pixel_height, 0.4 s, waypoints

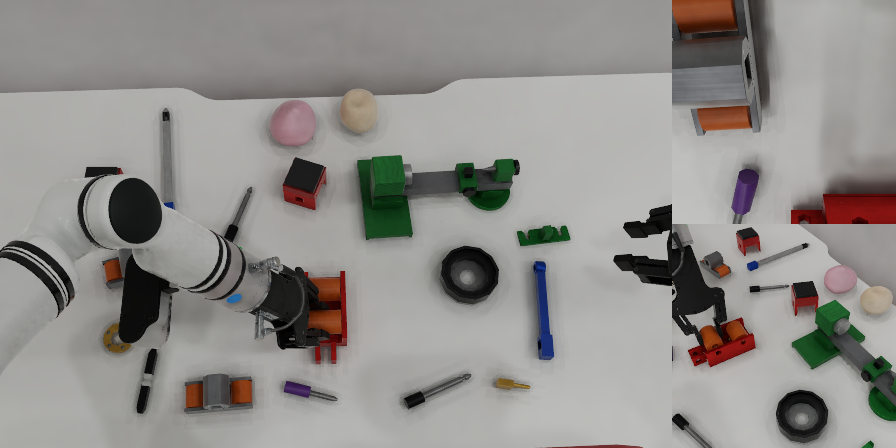R 296 606 278, -61 75 28, 41 0 91, 33. L -22 753 250, 49 87 2, -2 -1 100, 28. Camera 796, 0 90 45, 100 0 0

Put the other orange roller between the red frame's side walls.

R637246190500500500499 L318322037500500500472
